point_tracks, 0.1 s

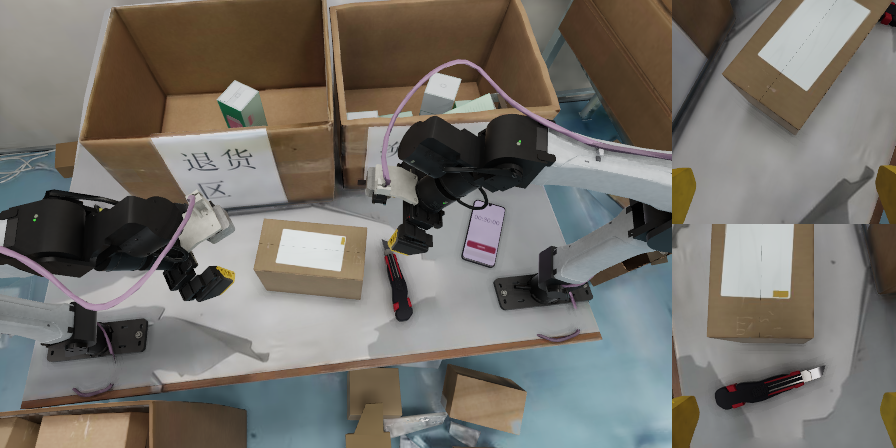R 103 -13 698, -49 36 79, 8 -89 45, 94. L -200 46 664, 51 8 86, 51 77 -38, 93. Camera 865, -2 -44 -90
0: (443.3, 186.6, 0.603)
1: (394.8, 246.5, 0.672)
2: (395.3, 189.2, 0.724)
10: (149.6, 250.1, 0.562)
11: (229.5, 279.8, 0.643)
12: (202.3, 225.3, 0.685)

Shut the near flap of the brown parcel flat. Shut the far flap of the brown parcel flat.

0: (453.0, 179.4, 0.581)
1: (395.7, 239.5, 0.646)
2: (396.2, 179.4, 0.696)
10: (139.4, 248.3, 0.549)
11: (225.1, 276.0, 0.628)
12: (196.3, 220.7, 0.671)
